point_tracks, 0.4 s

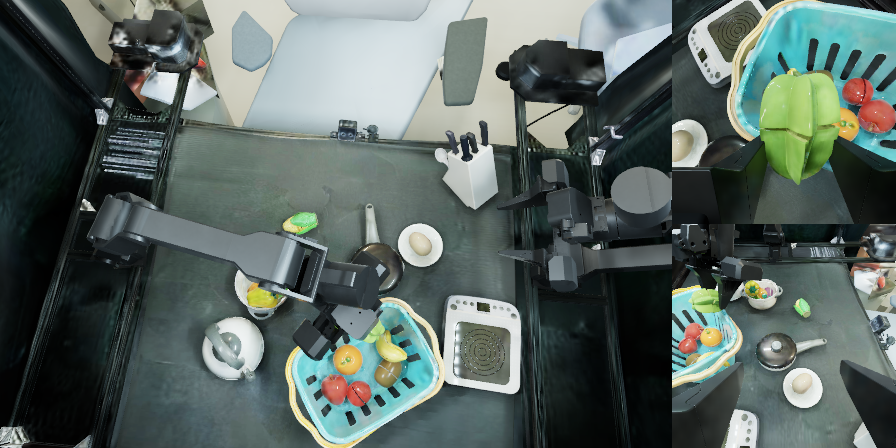R 265 9 657, -81 11 57, 9 -95 30, 69. L 41 164 734, 47 50 73, -64 76 -11, 39. Camera 928, 0 -31 -95
0: (596.1, 221.1, 0.588)
1: (507.2, 257.6, 0.643)
2: (505.2, 202.8, 0.670)
10: (325.6, 292.0, 0.647)
11: (348.8, 331.5, 0.731)
12: (370.2, 305.0, 0.737)

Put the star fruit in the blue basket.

0: (596.0, 221.1, 0.588)
1: (507.2, 257.6, 0.644)
2: (505.2, 202.9, 0.670)
10: (341.1, 342.3, 0.636)
11: (362.6, 379.6, 0.716)
12: (387.2, 360.8, 0.714)
